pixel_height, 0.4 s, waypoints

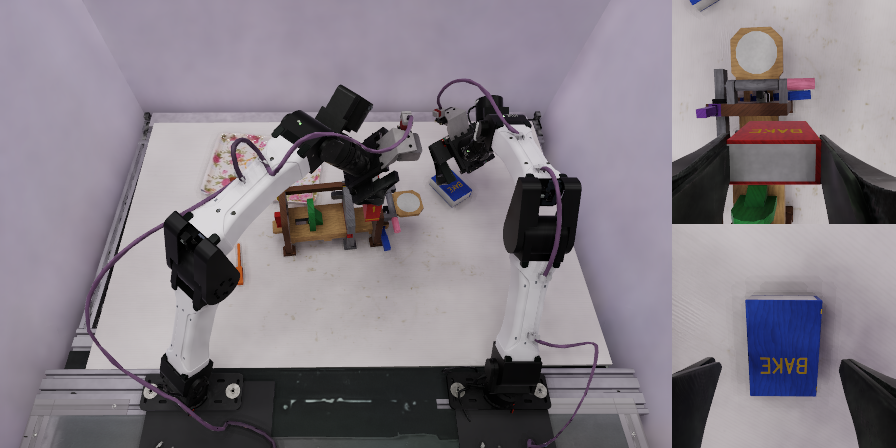R 296 876 699, -30 86 42, 83 2 56, 86. L 87 707 527, 71 69 14, 12 8 -99, 62. Camera 952, 0 85 53, 100 0 0

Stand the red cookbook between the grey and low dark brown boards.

R453173069500500497501 L376193229490500501458
